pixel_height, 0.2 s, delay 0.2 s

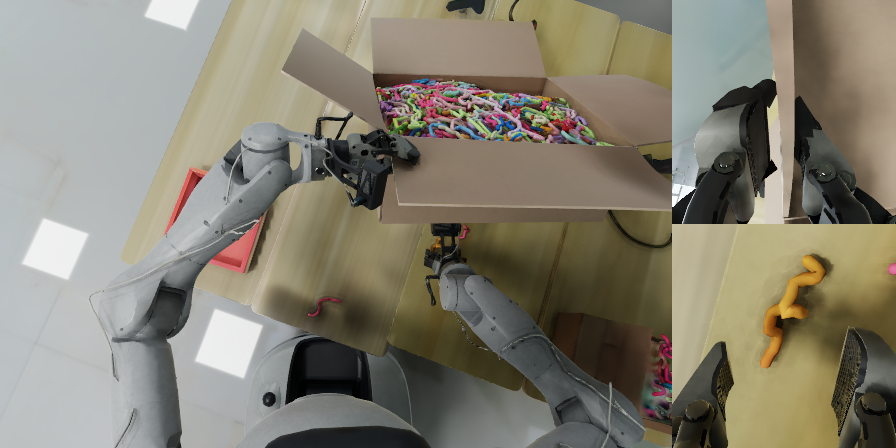R 291 1081 110, 1 89 45, 100 -1 0, 60. L 136 652 229, 99 12 6, -5 77 -63, 6. Camera 1123, 1 99 17, 100 -1 0

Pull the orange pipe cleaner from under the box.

R438245014500500500501 L412157471500500500494
